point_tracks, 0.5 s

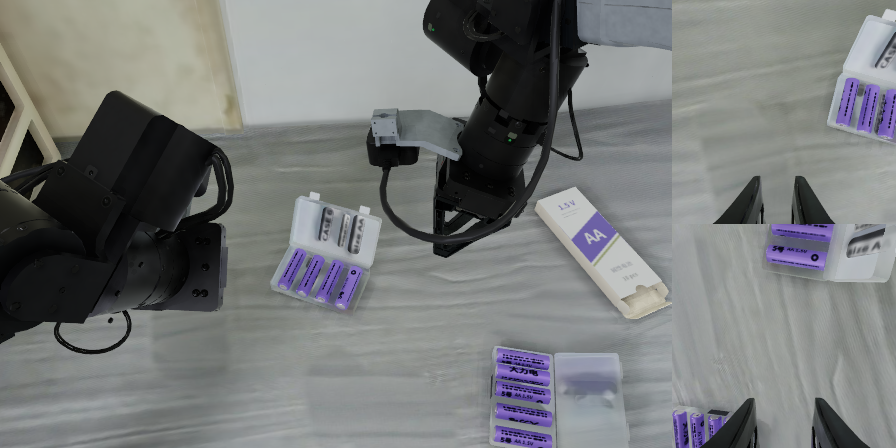R 101 8 554, -28 72 64, 17 -62 77, 28. L -128 34 529, 9 5 99, 100 3 -9, 17. Camera 551, -2 -62 -79
0: (505.4, 126.4, 0.477)
1: (444.7, 250.1, 0.535)
2: (446.4, 217.3, 0.572)
10: (133.3, 265.7, 0.409)
11: (211.6, 264.0, 0.527)
12: (171.0, 262.3, 0.530)

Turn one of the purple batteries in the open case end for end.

0: (474.0, 129.8, 0.485)
1: (437.8, 257.0, 0.543)
2: (429.7, 223.4, 0.578)
10: (34.3, 306.4, 0.385)
11: (124.9, 310.7, 0.504)
12: (79.1, 314.6, 0.503)
